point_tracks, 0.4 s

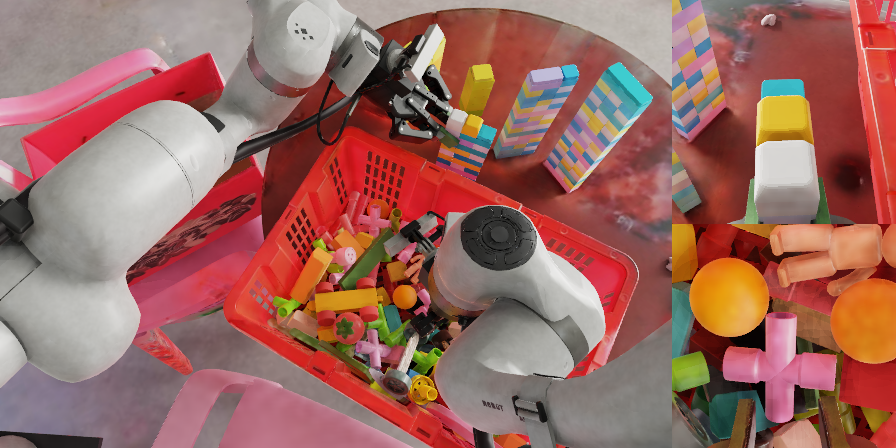R 166 135 812, 4 36 93, 80 -58 19, 36. L 177 -139 807, 80 52 28, -43 84 -33, 24. Camera 878, -4 -37 -93
0: (457.7, 293.4, 0.700)
1: (430.1, 323.5, 0.807)
2: (457.9, 301.3, 0.817)
10: (391.4, 85.3, 0.773)
11: (447.2, 143.9, 0.800)
12: (457.7, 121.1, 0.814)

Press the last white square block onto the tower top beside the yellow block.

0: (459.1, 291.9, 0.678)
1: (431.4, 323.2, 0.785)
2: (459.3, 300.7, 0.795)
10: (391.1, 86.5, 0.776)
11: (449.4, 138.5, 0.807)
12: (454.1, 128.2, 0.814)
